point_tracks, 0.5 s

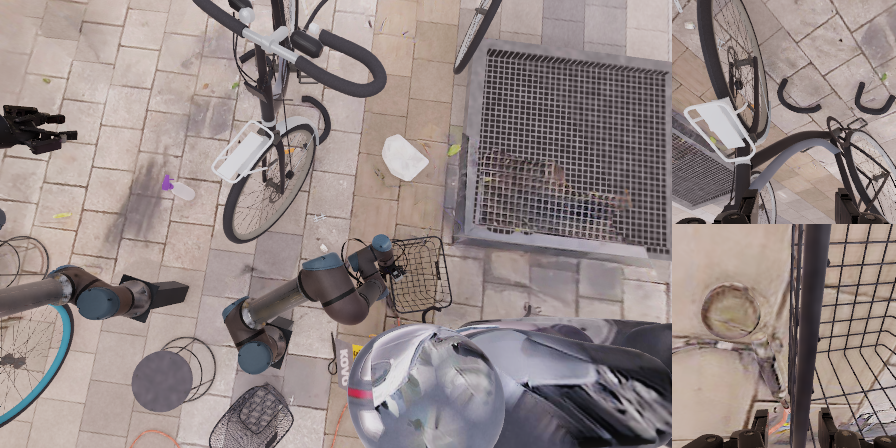R 263 266 1583, 24 62 74, 97 -15 -19, 38. L -671 -242 813, 53 -31 79, -67 -72 17, 55. Camera 1812, 0 -13 -99
0: (387.1, 265.8, 1.494)
1: (384.3, 279.6, 1.588)
2: (396.3, 278.2, 1.577)
10: (2.2, 130.8, 0.719)
11: (58.8, 116.8, 0.820)
12: (74.7, 137.0, 0.807)

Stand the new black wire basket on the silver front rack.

0: (387.4, 266.7, 1.502)
1: (388.5, 279.9, 1.593)
2: (392.6, 279.4, 1.589)
10: (2.4, 130.9, 0.719)
11: (58.9, 116.8, 0.820)
12: (74.9, 137.1, 0.807)
